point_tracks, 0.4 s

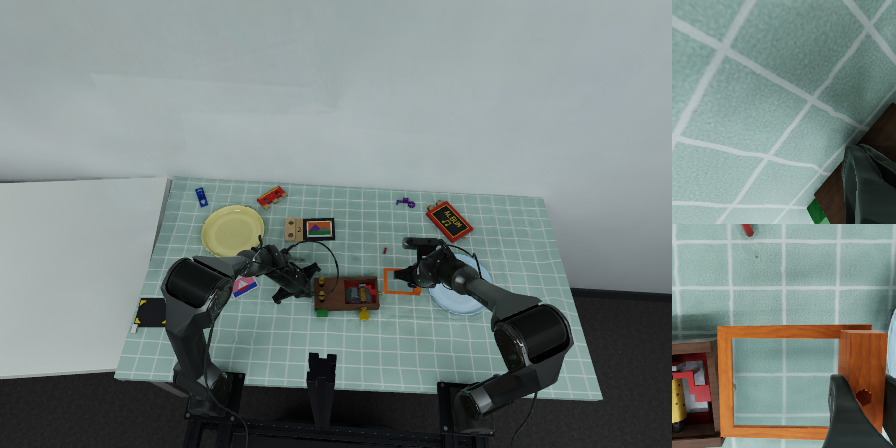R 214 147 1034, 0 29 96, 100 4 -1, 19. L -74 186 1064, 40 48 78, 78 -62 -2, 0. Camera 1025, 3 -53 -85
0: (427.3, 272.1, 0.919)
1: (409.6, 279.4, 1.034)
2: (424.3, 280.0, 1.034)
10: (286.8, 275.8, 0.970)
11: (311.7, 290.0, 1.063)
12: (306.0, 294.6, 1.064)

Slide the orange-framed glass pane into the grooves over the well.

0: (426.4, 279.9, 0.918)
1: (411.2, 285.8, 1.033)
2: (421.5, 286.4, 1.033)
